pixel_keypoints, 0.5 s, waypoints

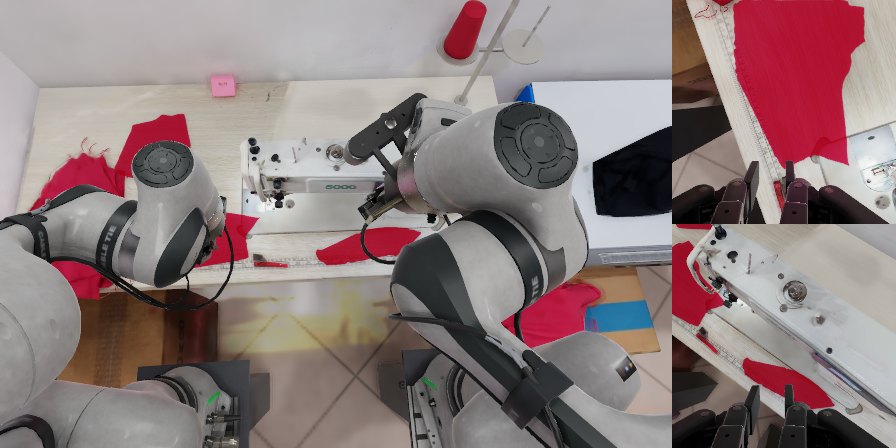R 71 -47 643, -23 3 97, 79 -58 21, 25. L -245 32 810, -12 29 95, 27 -91 32, 26. Camera 926, 4 -31 -95

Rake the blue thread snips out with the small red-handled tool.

R503480630474515599489481605 L295448389329466408309499405
